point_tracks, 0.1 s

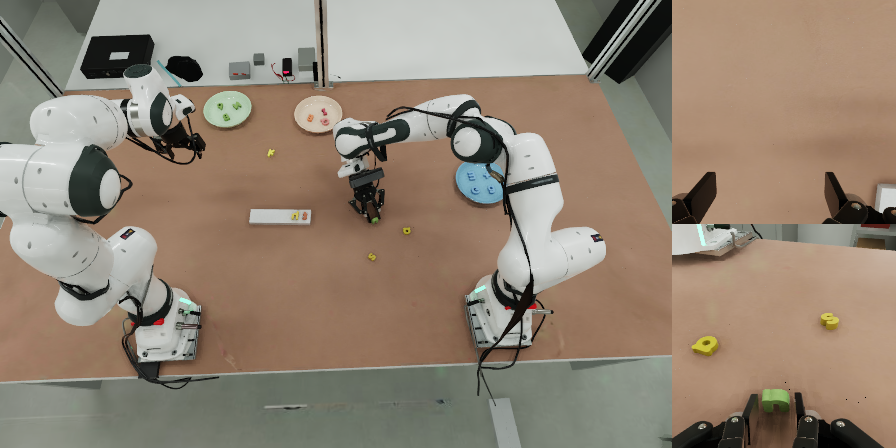R 135 -21 1333, 33 93 17, -92 35 -18, 35. L -500 -223 1247, 0 46 89, 100 -2 1, 89. Camera 1197, 0 -45 -89
0: (363.1, 186.5, 1.313)
1: (380.4, 215.4, 1.338)
2: (366.8, 220.8, 1.328)
10: (173.3, 133.5, 1.141)
11: (203.6, 157.2, 1.248)
12: (171.1, 157.9, 1.247)

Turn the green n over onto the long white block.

0: (363.5, 186.0, 1.309)
1: (385.9, 213.0, 1.338)
2: (361.9, 222.4, 1.321)
10: (187.0, 136.2, 1.146)
11: (215.0, 162.7, 1.247)
12: (183.6, 159.2, 1.254)
